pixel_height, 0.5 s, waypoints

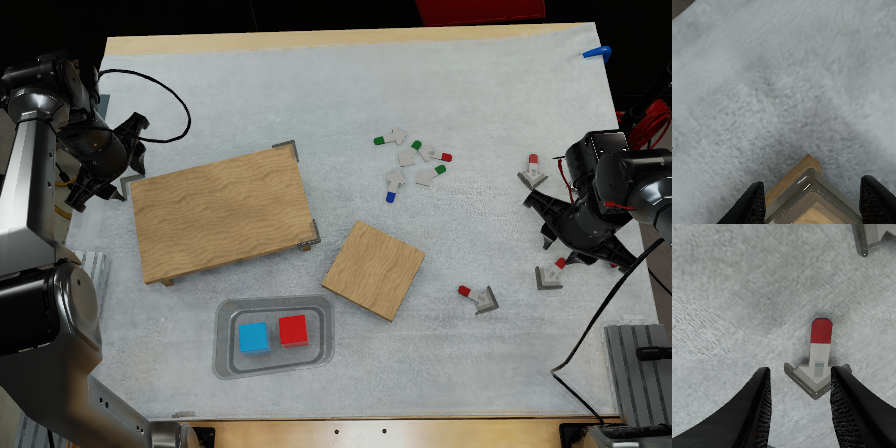R 304 774 256, -1 100 -4, 76 -2 -65, 29. L -327 757 360, 1 100 0, 49 -1 87, 44. Camera 837, -2 93 36, 100 2 0

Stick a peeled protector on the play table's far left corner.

R571251060505503499501 L127181081500500500456
